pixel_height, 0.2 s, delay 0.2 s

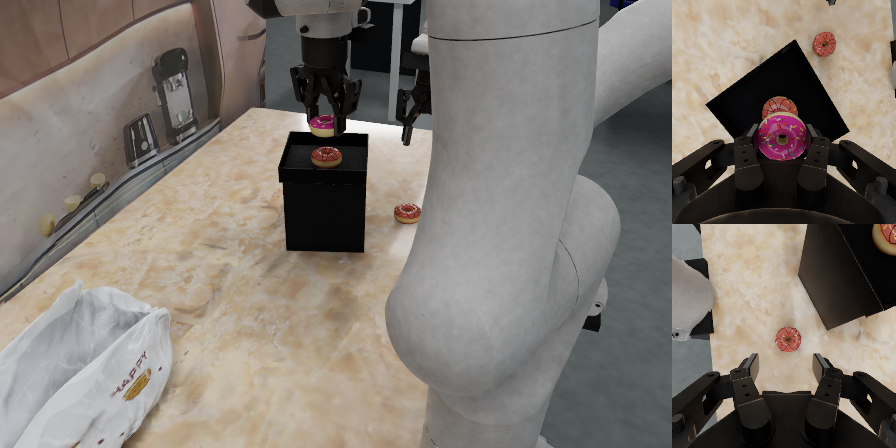R 169 476 1012, -17 94 -29, -87 0 48, 59. L -18 400 933, 1 100 1, 79 0 -62, 48. Camera 631, 0 55 84, 100 0 0

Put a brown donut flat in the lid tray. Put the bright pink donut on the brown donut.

R418163111496494501501 L326127218499499500501
